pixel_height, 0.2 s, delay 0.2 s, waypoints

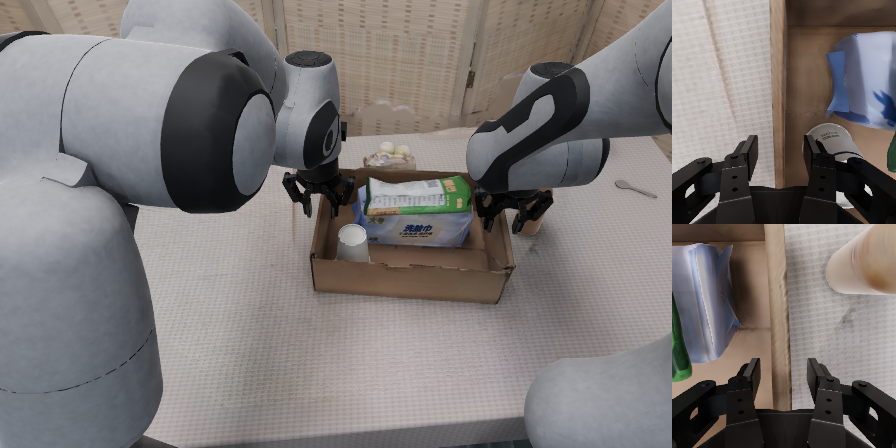R 291 718 607, 0 100 0, 99 0 -12, 40. L -53 717 655, 0 100 0, 99 0 -12, 40. Camera 825, -3 76 65, 100 3 0

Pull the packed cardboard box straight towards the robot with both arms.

R503224107500500500496 L321209108500501500496
